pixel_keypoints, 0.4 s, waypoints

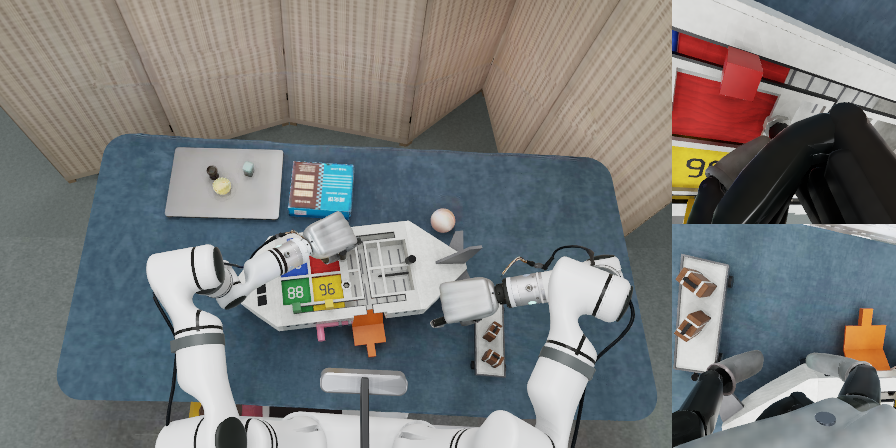R 246 207 1153, -8 56 83, -99 7 -14, 35, tips 2 96 125, -7 127 147, -14 80 85, -30 80 74, -46 82 67. L 15 67 1255, 29 49 82, 85 -53 2, 18, tips 7 98 118, 27 115 142, 22 86 74, 40 82 70, 57 84 61. Camera 1337, 1 -40 -92

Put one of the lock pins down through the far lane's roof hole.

R632609500630645500603649500t500500499i500499500 L490507503509541502502548503t500500500i500500500r500500500l500500500
